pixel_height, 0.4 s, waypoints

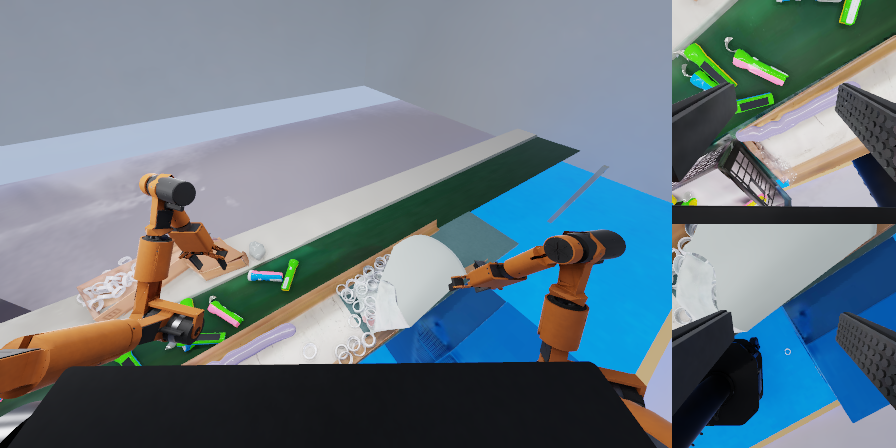R 397 617 320, -2 96 27, 100 3 -2, 72. L -405 605 388, -1 100 -1, 100 1 -1, 72. Base. Camera 950, 0 72 70, 100 0 0

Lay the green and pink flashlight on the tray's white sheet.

R463289334 L213267346500500500500 B503501499
